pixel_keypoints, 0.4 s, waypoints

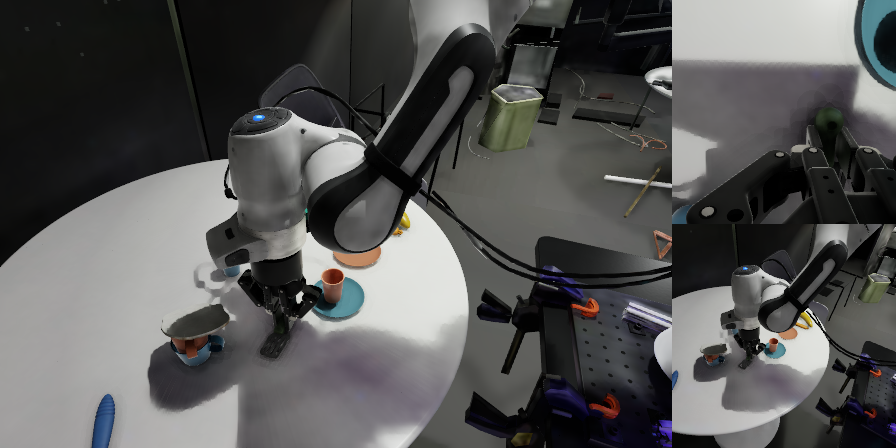R -86 158 645, 0 80 61, 95 20 -26, 18. Camera 533, 0 -80 -60

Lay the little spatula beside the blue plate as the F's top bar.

R443563499443640496456646502
